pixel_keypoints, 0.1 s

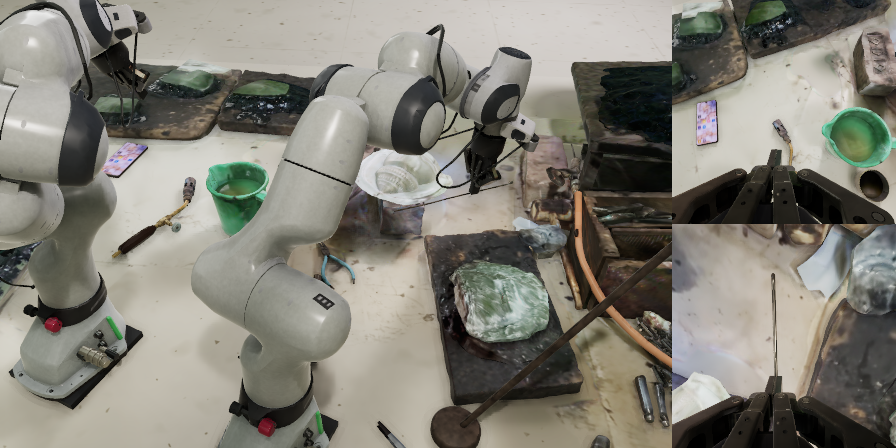R 335 -85 1455, -8 76 65, 36 63 -69, 3. L -433 -292 1337, 21 41 89, 88 31 -35, 1. Camera 1000, 0 -76 -65

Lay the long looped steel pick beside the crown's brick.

R648418539637475534641481537 L278252500309306501304304499
